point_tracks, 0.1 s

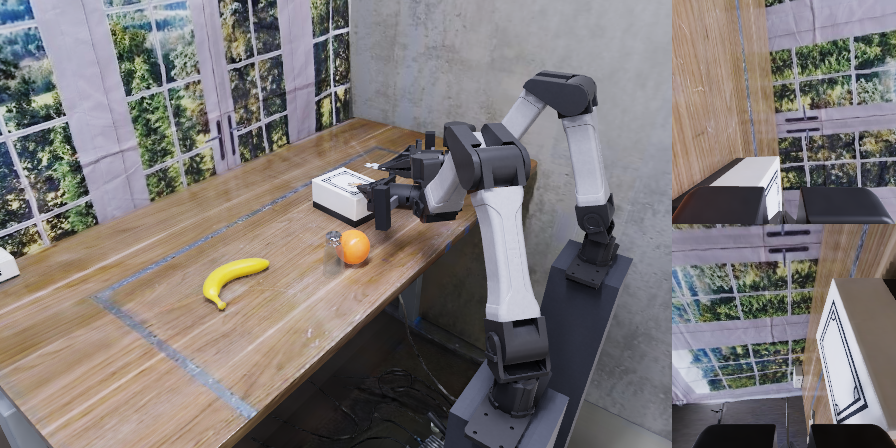R 114 -137 1230, -98 -4 20, 6 87 48, 0. L 61 -87 1202, -88 -11 46, -6 -94 -34, 0. Camera 641, 0 -87 -50
0: (433.1, 168.5, 1.207)
1: (382.7, 163.8, 1.225)
2: (382.9, 171.4, 1.235)
10: (409.8, 191.1, 1.146)
11: (361.7, 183.0, 1.198)
12: (362.1, 191.3, 1.205)

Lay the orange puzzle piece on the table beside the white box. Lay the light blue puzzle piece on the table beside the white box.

0: (433.3, 169.5, 1.205)
1: (382.9, 165.3, 1.224)
2: (383.1, 172.9, 1.234)
10: (413.2, 190.9, 1.145)
11: (365.4, 182.0, 1.199)
12: (365.7, 190.1, 1.206)
